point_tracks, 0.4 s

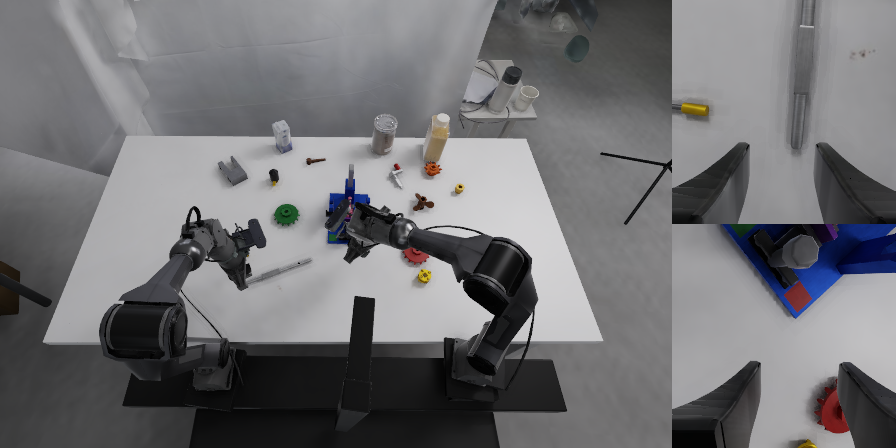R 83 38 933, 12 18 98, 62 -78 7, 46. L -233 110 924, 14 41 90, 41 80 -43, 35. Camera 927, 2 -52 -85
0: (366.3, 231.1, 0.815)
1: (360.4, 248.8, 0.930)
2: (376.0, 228.6, 0.935)
10: (224.6, 251.2, 0.816)
11: (247.6, 276.7, 0.912)
12: (241.0, 258.3, 0.936)

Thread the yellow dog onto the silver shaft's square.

0: (373.3, 245.3, 0.814)
1: (375.2, 263.4, 0.926)
2: (383.2, 238.3, 0.932)
10: (224.6, 253.7, 0.815)
11: (247.0, 281.3, 0.908)
12: (241.5, 263.2, 0.933)
